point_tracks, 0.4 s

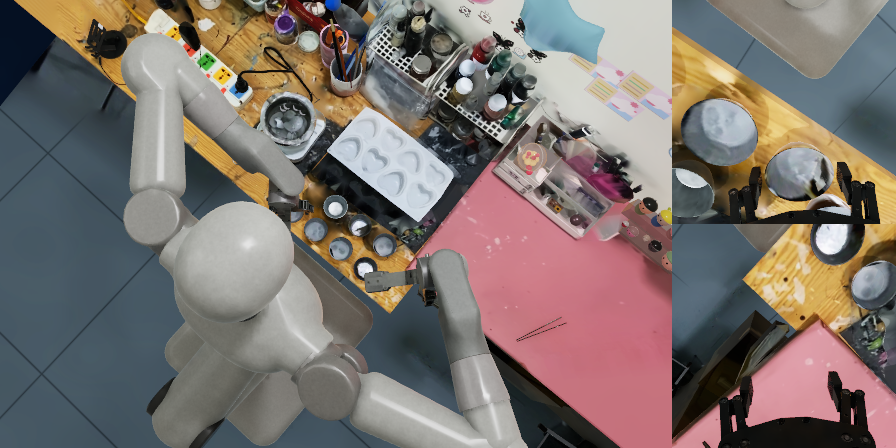R 201 134 1346, 1 19 98, -15 -97 19, 70. L -112 -35 1484, 0 19 98, -100 -2 0, 70. Camera 1487, 0 -19 -98
0: (431.5, 277.1, 1.228)
1: (427.0, 301.7, 1.337)
2: (419.9, 263.0, 1.354)
10: (287.8, 199.4, 1.366)
11: (274.1, 210.0, 1.484)
12: (309.3, 210.6, 1.484)

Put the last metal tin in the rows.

0: (431.5, 277.1, 1.228)
1: (427.0, 301.7, 1.337)
2: (420.0, 262.8, 1.354)
10: (284.9, 192.6, 1.351)
11: (271.1, 203.8, 1.469)
12: (307.1, 204.4, 1.469)
